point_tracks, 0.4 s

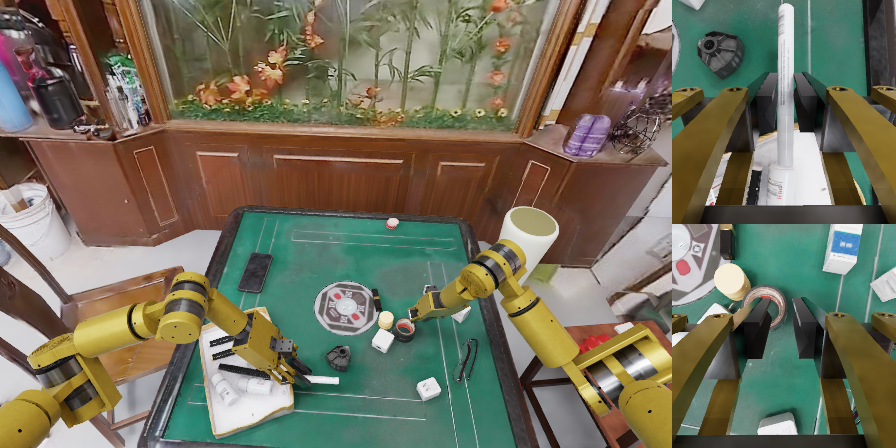R 222 249 1043, -8 40 91, 99 -6 11, 19. L -73 352 907, 48 65 59, -4 69 -72, 13. Camera 975, 3 -74 -67
0: (433.6, 309.0, 0.933)
1: (412.5, 318.6, 1.041)
2: (426.8, 317.3, 1.045)
10: (274.3, 353.2, 0.836)
11: (303.5, 383.8, 0.895)
12: (305.0, 369.7, 0.919)

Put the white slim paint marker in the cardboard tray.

0: (433.7, 308.1, 0.931)
1: (412.3, 317.6, 1.039)
2: (427.0, 316.3, 1.043)
10: (219.6, 369.6, 0.815)
11: (254.8, 392.8, 0.885)
12: (254.8, 384.3, 0.900)
